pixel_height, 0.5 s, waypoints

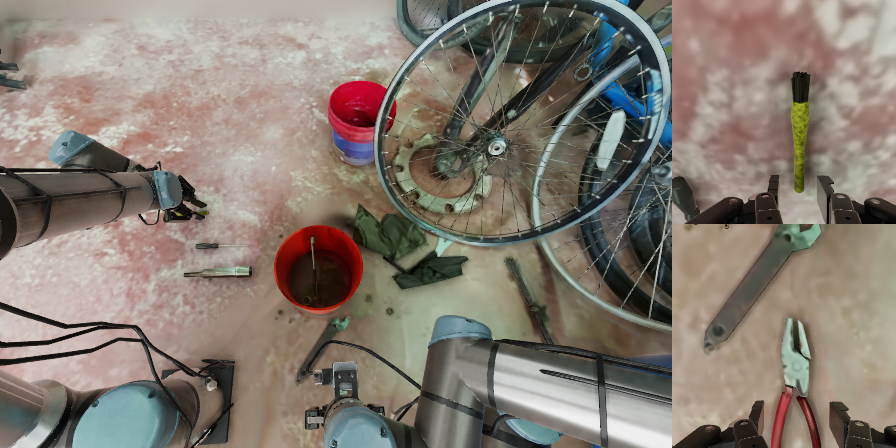R 35 684 -81, -1 100 0, 100 1 4, 56. L -364 722 395, 50 87 3, -6 0 100, 35. Camera 743, 3 89 45, 100 -3 0

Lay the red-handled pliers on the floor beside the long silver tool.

R342410059500500500499 L194205053500500500539
